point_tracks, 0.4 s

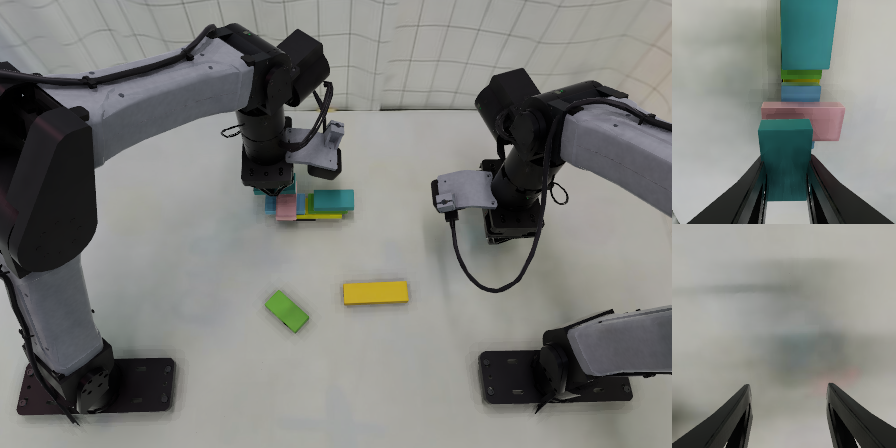R 227 -3 707, -1 43 90, -3 -90 43, 54. L -93 -65 727, -2 42 91, 3 91 -42, 30. Camera 716, 1 -43 -90
0: (521.4, 179.5, 0.599)
1: (496.3, 245.5, 0.691)
2: (487.9, 199.6, 0.723)
10: (264.2, 133.3, 0.618)
11: (273.2, 195.3, 0.717)
12: (273.9, 166.4, 0.738)

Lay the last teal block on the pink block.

0: (521.6, 179.4, 0.599)
1: (496.4, 245.5, 0.691)
2: (488.0, 199.1, 0.723)
10: (266.9, 135.6, 0.617)
11: (276.2, 188.8, 0.721)
12: (276.7, 177.2, 0.730)
